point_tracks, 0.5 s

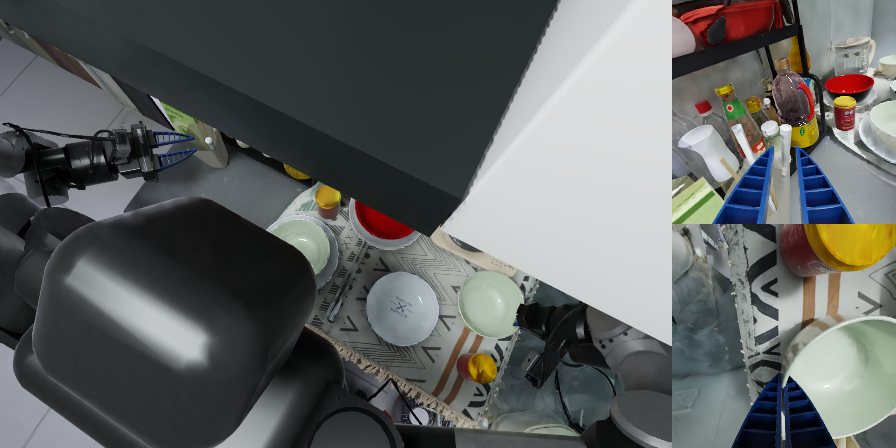R 399 216 871, -15 22 96, -86 -51 -2, 2. L -312 -166 848, 95 -23 23, 25 96 -9, 21. Camera 963, 0 -30 -96
0: (556.5, 324.8, 0.755)
1: (523.3, 325.8, 0.871)
2: (514.6, 320.7, 0.871)
10: (128.8, 156.2, 0.821)
11: (191.2, 154.9, 0.846)
12: (186.9, 136.4, 0.850)

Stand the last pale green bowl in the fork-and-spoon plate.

0: (553.2, 319.7, 0.717)
1: (518.4, 321.1, 0.833)
2: (510.3, 316.3, 0.832)
10: (128.8, 156.1, 0.821)
11: (191.2, 155.1, 0.846)
12: (186.9, 136.2, 0.850)
